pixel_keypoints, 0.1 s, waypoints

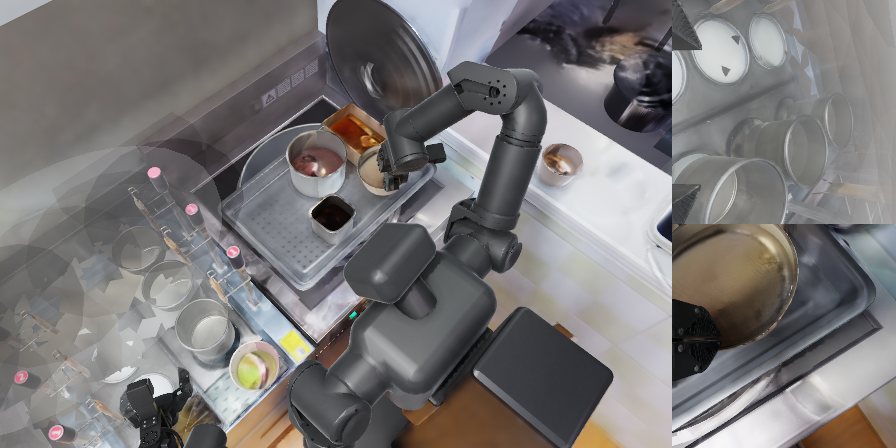R 153 -106 1382, -2 24 97, 21 95 -23, 3. L -430 360 1148, -34 -38 86, 92 -30 23, 108. Camera 1331, 0 -49 -87

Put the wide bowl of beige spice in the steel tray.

R548446503540465500541472502
